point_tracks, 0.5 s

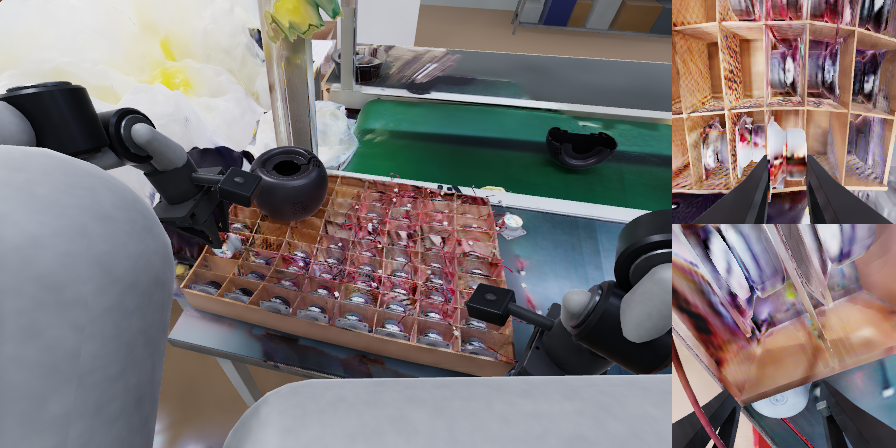R 248 196 412, 1 70 71, 65 -55 53, 49. L -177 20 500, 26 71 66, -23 71 -67, 22. Base. Camera 459, -1 -70 -72
0: (587.2, 337.8, 0.327)
1: (526.1, 405.0, 0.394)
2: (544.4, 360.4, 0.431)
10: (172.4, 172.5, 0.421)
11: (211.9, 247.6, 0.486)
12: (225.0, 227.1, 0.514)
base: (0.000, 0.000, 0.000)

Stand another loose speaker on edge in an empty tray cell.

0: (587.3, 337.9, 0.327)
1: (526.1, 405.6, 0.394)
2: (544.6, 360.2, 0.431)
10: (174.6, 177.9, 0.427)
11: (215.4, 248.1, 0.496)
12: (224.4, 233.8, 0.516)
